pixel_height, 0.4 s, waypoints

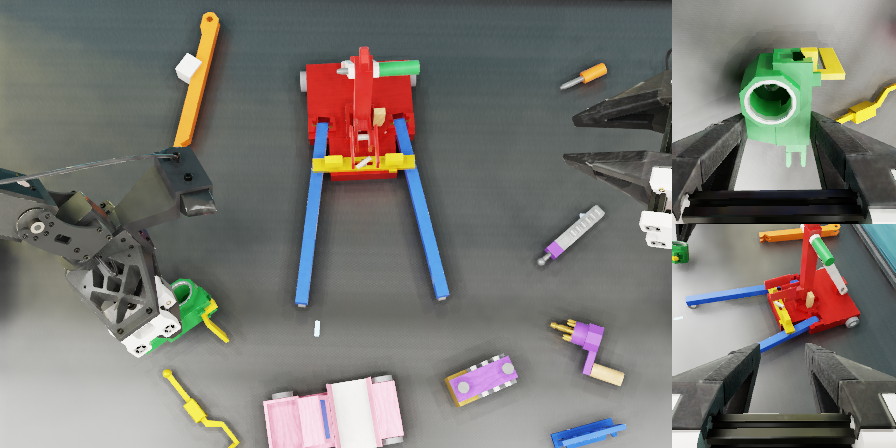R 188 569 231, -84 48 26, 30 0 95, 30. L -175 745 122, 34 90 -28, 47 -42 -78, 38. Camera 780, -1 96 27, 100 1 0

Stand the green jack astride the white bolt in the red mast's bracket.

R480264279514455473518 L238351143464538486462
